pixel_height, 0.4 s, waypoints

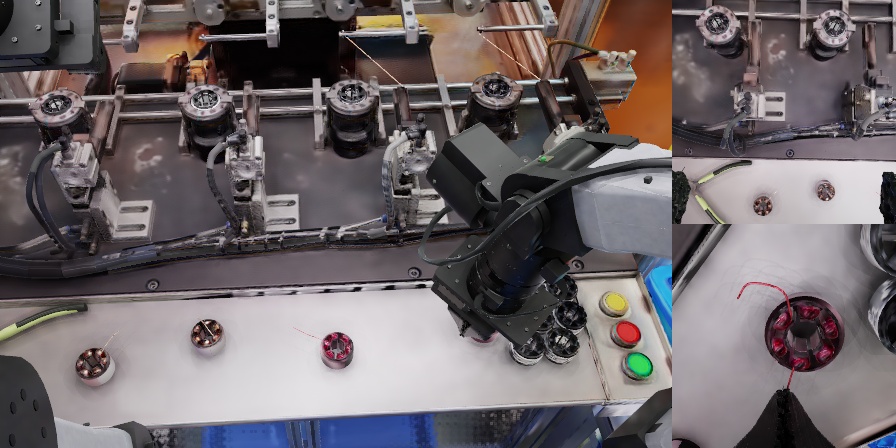R 139 578 297, -11 99 6, 72 12 -68, 2. L -230 302 380, -2 87 50, 100 -2 6, 94. Camera 622, 0 80 60, 100 0 0

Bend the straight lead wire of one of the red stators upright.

R472332032500501500515 L035062320
